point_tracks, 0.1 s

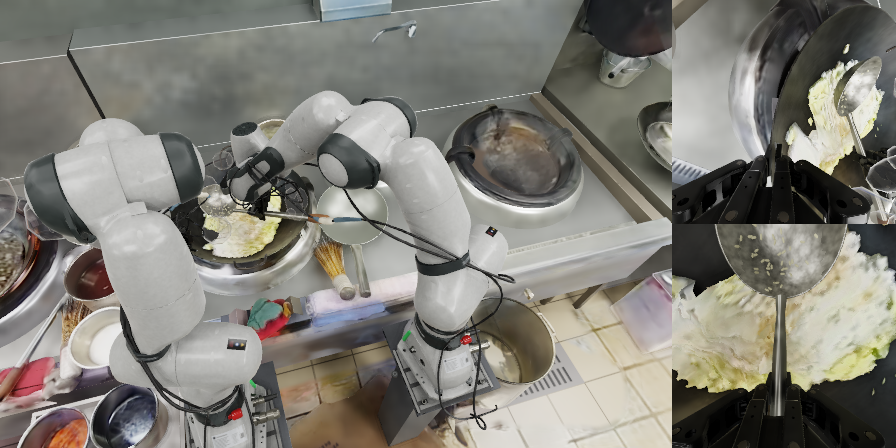R -239 -30 1310, -1 62 78, 30 -75 59, 19. L -435 80 1196, 28 20 94, 49 -87 4, 9. Camera 1184, 1 -61 -79
0: (257.9, 189.7, 1.216)
1: (260.9, 219.2, 1.298)
2: (265.7, 210.5, 1.321)
10: (163.8, 244.6, 1.083)
11: (193.6, 246.6, 1.196)
12: (188.7, 254.9, 1.195)

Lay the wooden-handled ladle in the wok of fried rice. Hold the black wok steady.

0: (257.7, 190.0, 1.216)
1: (261.5, 218.0, 1.303)
2: (264.7, 212.1, 1.318)
10: (163.7, 244.6, 1.083)
11: (192.8, 247.8, 1.196)
12: (189.4, 253.6, 1.195)
